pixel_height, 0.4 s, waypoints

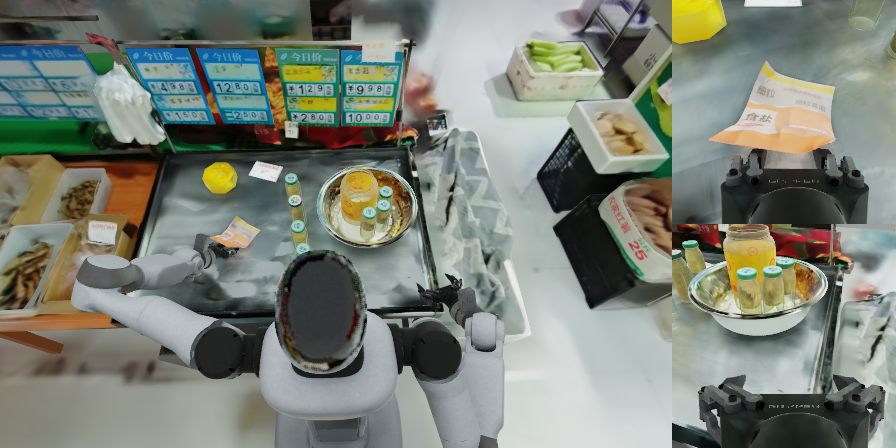R 295 1153 485, -25 59 77, 95 0 31, 102. L -453 1306 694, 20 76 61, 95 0 -32, 57. Camera 1324, -2 85 52, 100 2 0

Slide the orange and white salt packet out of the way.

L239231018500500500499
